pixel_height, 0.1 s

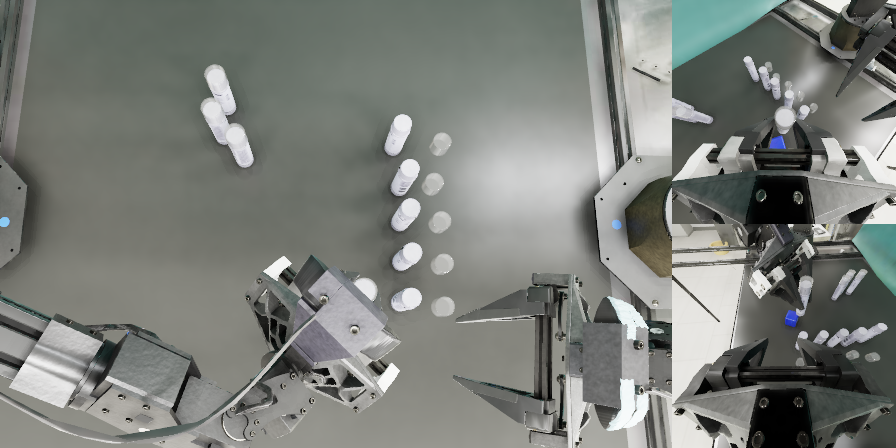R 154 523 -14, -85 52 9, 10 -1 100, 49. L 45 537 43, 54 64 55, 71 0 -70, 21. Camera 677, 4 98 21, 100 -4 0

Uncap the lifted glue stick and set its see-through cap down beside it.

R470349153500500500501 L383321129500509501489
